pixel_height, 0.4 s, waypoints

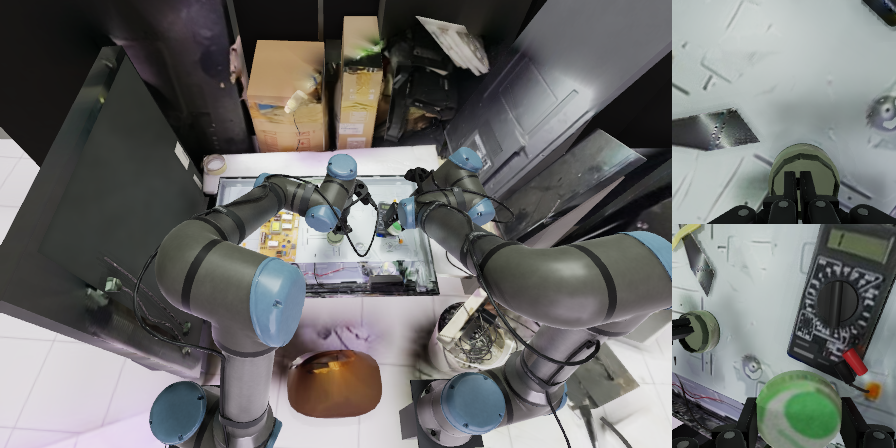R 201 962 596, -46 88 -8, 87 47 14, 54. L 25 1005 607, 0 100 1, 56 1 -83, 6. Camera 1106, 2 85 53, 100 -2 0

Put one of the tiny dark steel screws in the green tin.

R394226144500500500460 L336230100500500500514
